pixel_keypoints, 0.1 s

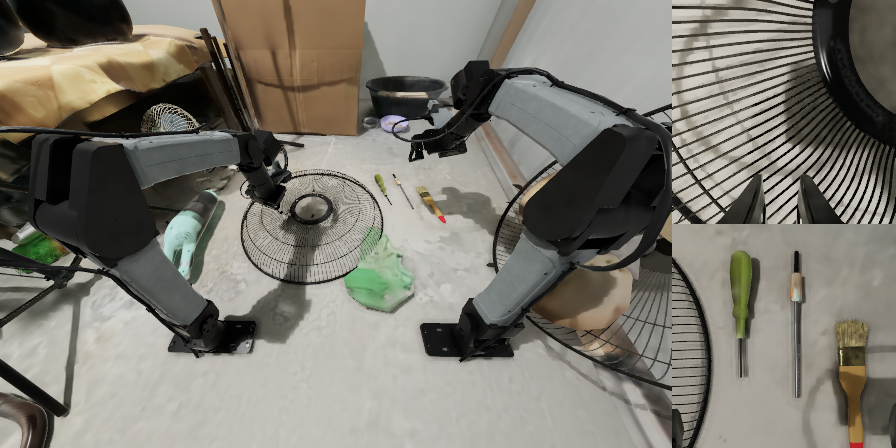R 277 -209 575, -10 14 99, 98 -16 12, 98. L -203 -60 618, 0 43 90, 93 34 -16, 18. Camera 548, -1 -62 -78

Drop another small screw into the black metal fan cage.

R618362500571402499608395501 L409437445431474460423469459
